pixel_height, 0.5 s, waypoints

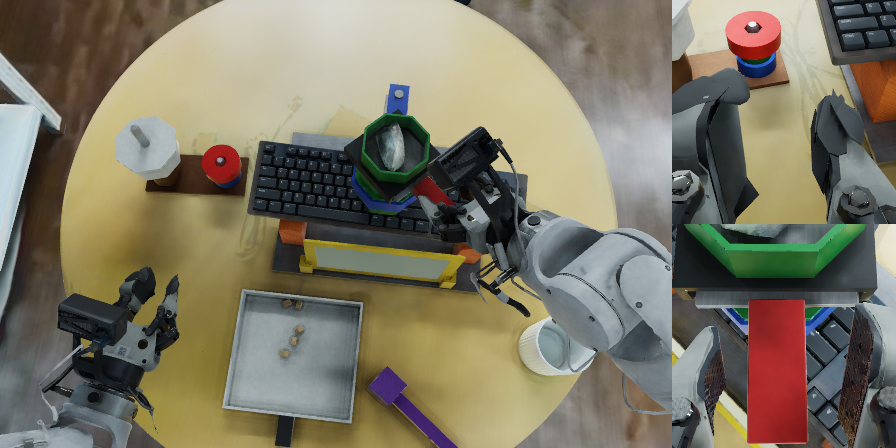R 132 635 256, -50 58 64, 78 -1 62, 49. L -232 701 152, 27 17 95, 96 0 -27, 23. Camera 918, 0 95 31, 100 0 0

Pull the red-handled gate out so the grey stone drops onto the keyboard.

R432193259500499501501 L162282217500500500501
